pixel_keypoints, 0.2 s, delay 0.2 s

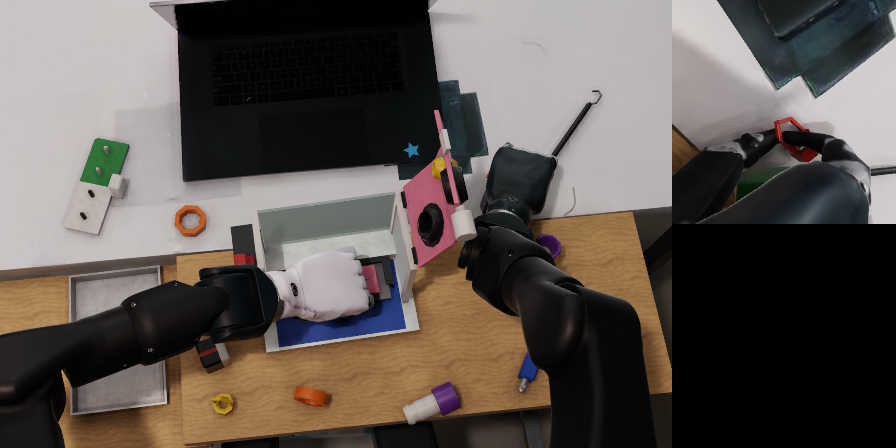R 222 -64 1216, -5 2 100, 44 -90 4, 0, tips 10 98 159, 10 127 172, -5 100 117, -19 108 113, -38 117 111. L 4 109 1122, -1 31 95, 99 -15 5, 22, tips 10 104 158, 11 152 161, 26 112 111, 34 109 111, 57 108 108. Camera 1117, 0 -37 -93

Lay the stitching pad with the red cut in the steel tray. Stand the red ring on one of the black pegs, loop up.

R683422501659443501665424501 L504592500511624499495628500
